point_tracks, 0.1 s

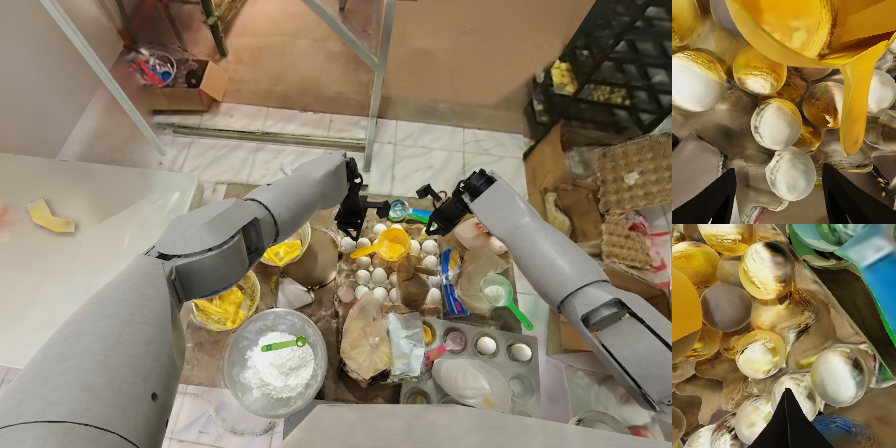R 265 22 945, -37 52 77, 64 -45 62, 0. L 60 20 947, 22 73 65, -31 68 -66, 54. Base. Head 0 64. Camera 952, 0 -43 -90
0: (456.8, 208.3, 0.852)
1: (427.5, 233.3, 0.938)
2: (430.8, 230.0, 0.951)
10: (349.0, 198.4, 0.869)
11: (353.5, 240.4, 0.922)
12: (360.6, 222.2, 0.971)
base: (0.000, 0.000, 0.000)
head: (0.000, 1.122)

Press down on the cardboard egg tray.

0: (456.9, 208.4, 0.853)
1: (427.6, 233.4, 0.939)
2: (430.9, 230.1, 0.951)
10: (349.0, 198.3, 0.869)
11: (353.5, 240.4, 0.922)
12: (360.6, 222.2, 0.971)
